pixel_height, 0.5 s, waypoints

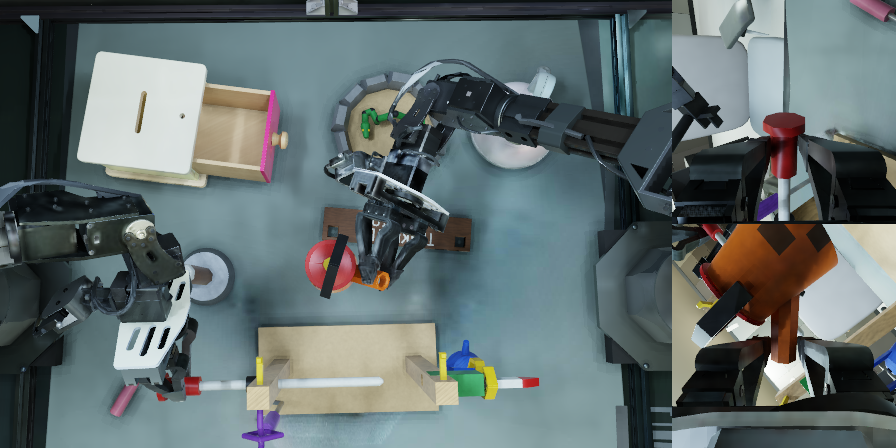R 46 682 19, -36 6 -93, 64 74 -20, 21. L -179 682 -102, 2 64 -77, -2 77 64, 19. Camera 858, 0 99 12, 100 0 0

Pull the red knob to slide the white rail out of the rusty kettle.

R365251192499519501479 L209386176500500501481
